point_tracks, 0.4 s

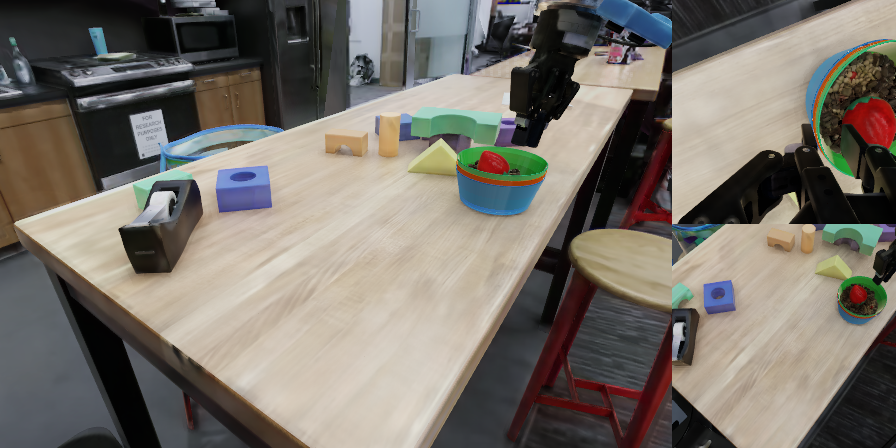R 277 -125 591, -19 92 35, -82 4 -57, 26. Camera 263, -1 -88 -48
0: (558.6, 49.3, 0.549)
1: (535.4, 138.8, 0.604)
2: (517.7, 136.4, 0.577)

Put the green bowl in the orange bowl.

0: (579.7, 0.4, 0.526)
1: (553.9, 98.0, 0.581)
2: (536.3, 93.8, 0.555)
